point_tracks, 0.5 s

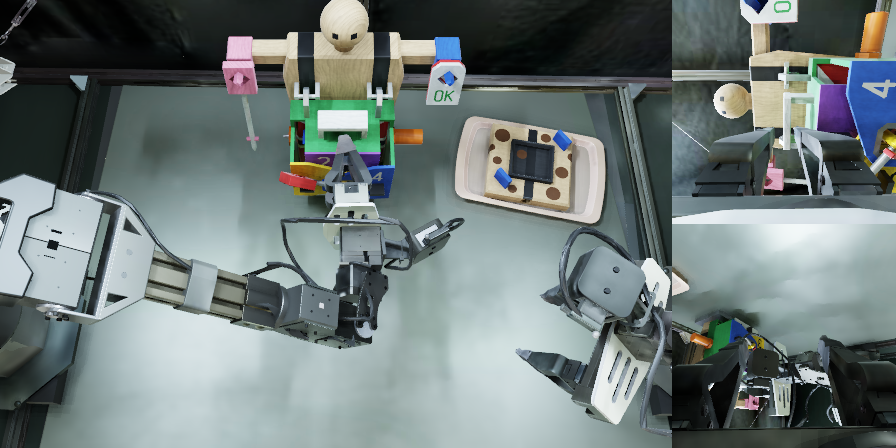R 210 107 615, -56 0 83, -51 79 -34, 60. L 11 -93 716, 1 -93 36, 0 36 93, 17. Camera 808, 0 -40 -92
0: (653.5, 345.8, 0.515)
1: (552.7, 294.4, 0.629)
2: (522.5, 359.8, 0.601)
10: (344.2, 240.9, 0.673)
11: (344.6, 154.6, 0.733)
12: (345.2, 139.8, 0.698)

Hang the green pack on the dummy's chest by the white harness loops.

0: (653.6, 345.6, 0.515)
1: (552.8, 294.1, 0.629)
2: (522.6, 359.7, 0.601)
10: (329.4, 287.9, 0.645)
11: (331.1, 194.8, 0.706)
12: (331.0, 181.1, 0.672)
